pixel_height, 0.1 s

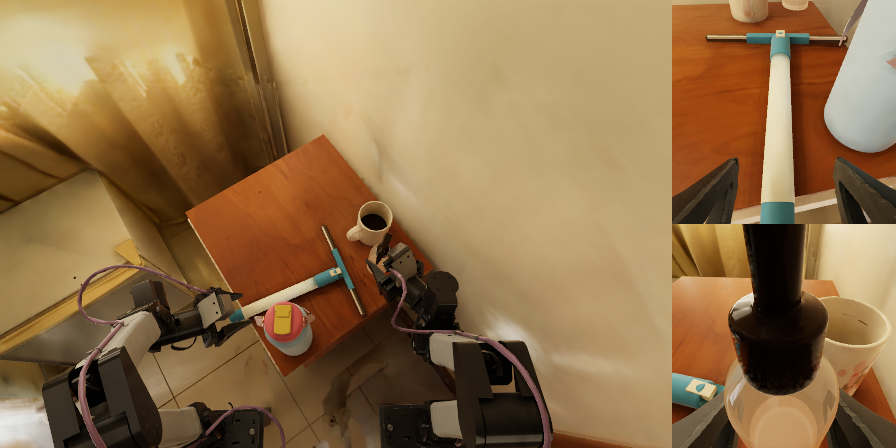R 111 828 273, -57 28 77, 80 -2 60, 48. L -197 860 159, 81 47 34, 41 -4 -91, 59. Camera 927, 1 92 39, 100 -2 0

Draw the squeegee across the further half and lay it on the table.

R377263093497495503457 L240306077506501499499
